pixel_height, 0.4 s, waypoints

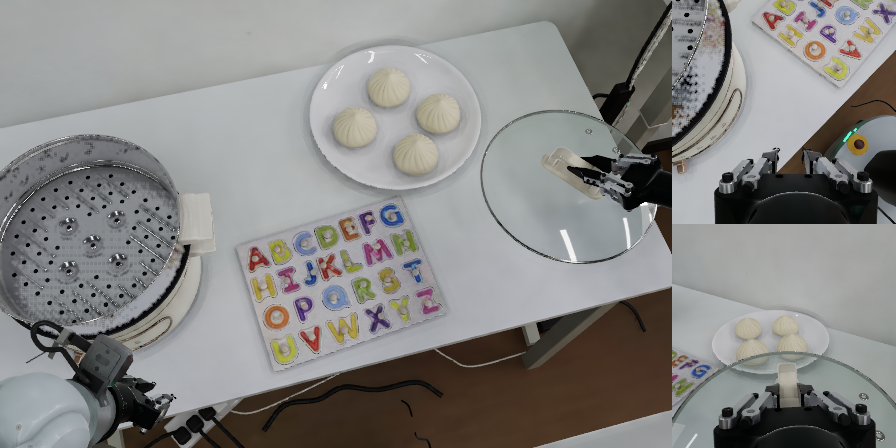R 378 920 524, -68 48 56, 65 2 76, 20. L -242 935 174, 15 95 27, 86 0 -50, 25. Camera 1071, 0 91 42, 100 0 0

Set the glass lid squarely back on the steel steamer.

R534149230502487500480 L160393137500500500501
